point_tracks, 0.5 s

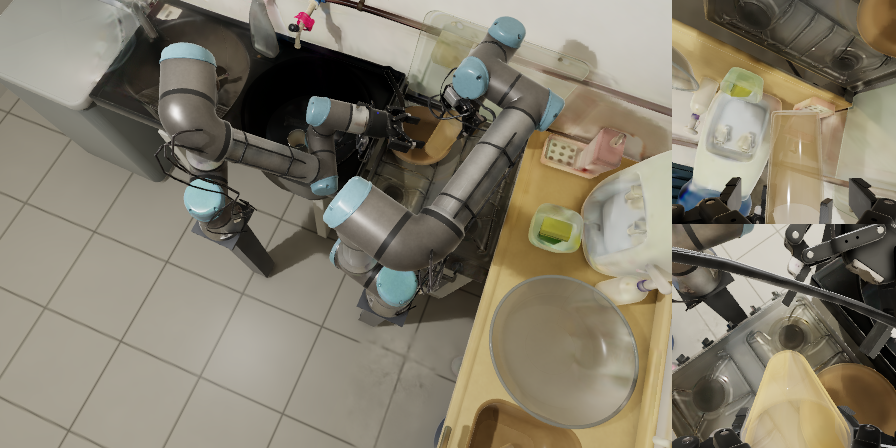R 322 -270 1142, -14 44 89, -52 -79 32, 72. L 239 -255 1152, 96 13 25, -2 -84 54, 88. Camera 1369, 0 -29 -96
0: (470.3, 95.8, 1.036)
1: (462.1, 139.0, 1.127)
2: (441.9, 115.1, 1.157)
10: (381.5, 124.9, 1.122)
11: (418.9, 119.6, 1.181)
12: (424.1, 147.4, 1.123)

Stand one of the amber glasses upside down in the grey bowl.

0: (469.7, 95.8, 1.035)
1: (457.1, 133.7, 1.133)
2: (445.8, 120.3, 1.150)
10: (395.6, 126.7, 1.132)
11: (431.8, 121.4, 1.192)
12: (437.6, 149.1, 1.134)
